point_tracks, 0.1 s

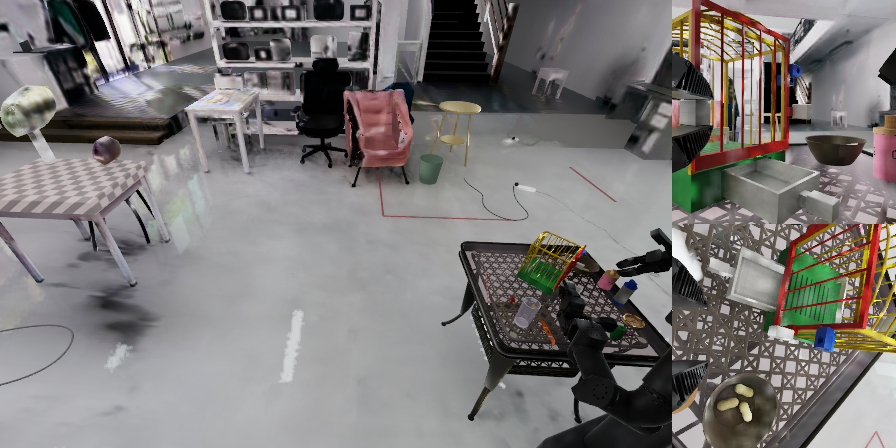R 1173 188 1279, -51 38 77, 61 -47 64, 44. L 944 251 1276, 35 -55 76, 0 81 59, 22. Camera 1055, 0 -81 -59
0: (658.1, 261.0, 1.187)
1: (619.8, 273.9, 1.259)
2: (620.2, 265.1, 1.300)
10: (571.8, 306.9, 1.185)
11: (562.9, 288.5, 1.289)
12: (567.4, 281.4, 1.264)

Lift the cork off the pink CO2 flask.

0: (660.9, 258.8, 1.199)
1: (623.5, 272.6, 1.270)
2: (623.6, 263.8, 1.311)
10: (571.8, 306.9, 1.185)
11: (564.1, 286.7, 1.282)
12: (566.2, 283.3, 1.271)
